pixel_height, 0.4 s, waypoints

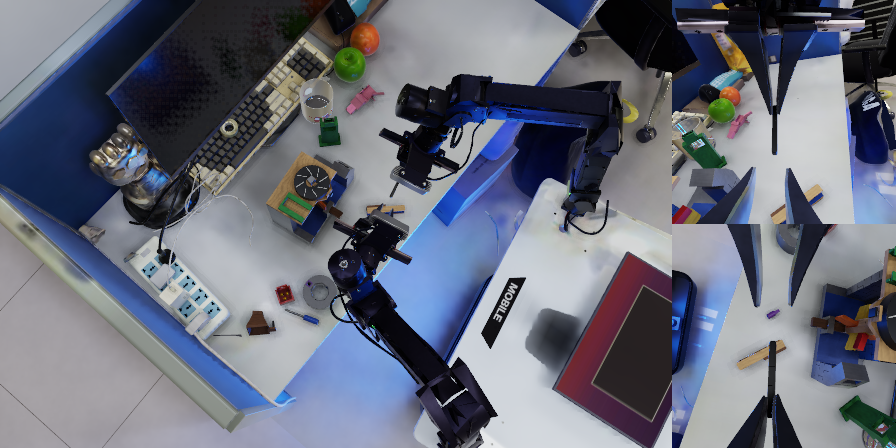R 135 1138 425, -37 86 -35, -90 -23 38, 4. L 99 1145 349, 36 20 91, 88 24 -41, 20. Camera 1332, 0 96 27, 100 0 0

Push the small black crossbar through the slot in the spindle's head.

R403175195500500500496 L392195176500497499499
